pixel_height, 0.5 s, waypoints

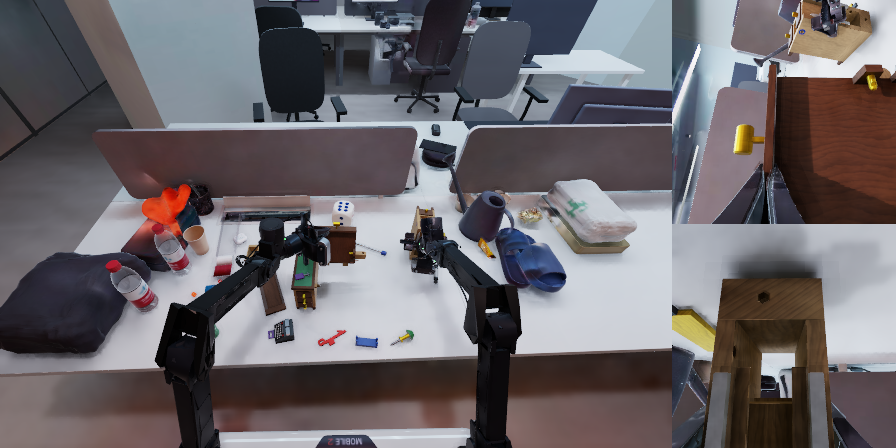R 313 776 664, 13 69 71, -99 1 17, 62. L -22 630 577, 79 17 59, -1 96 -28, 6. Camera 865, 1 72 69, 100 -1 0

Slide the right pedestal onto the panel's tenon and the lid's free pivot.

R424235116506501500460 L326231235500500500494
